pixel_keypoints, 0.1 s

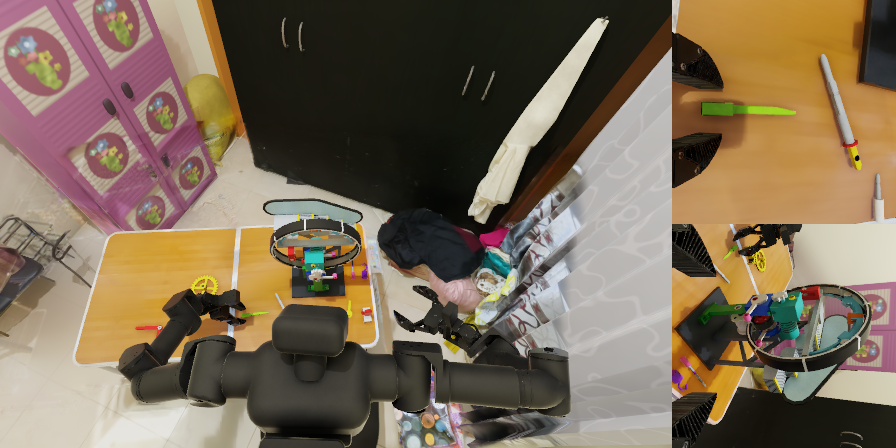R 219 251 1251, -74 -41 54, 65 -65 40, 105. L -388 375 1522, 45 40 80, 16 84 -51, 44. Camera 1521, 2 -52 -85

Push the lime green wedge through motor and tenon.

R595639500 L388625503407648501407621505
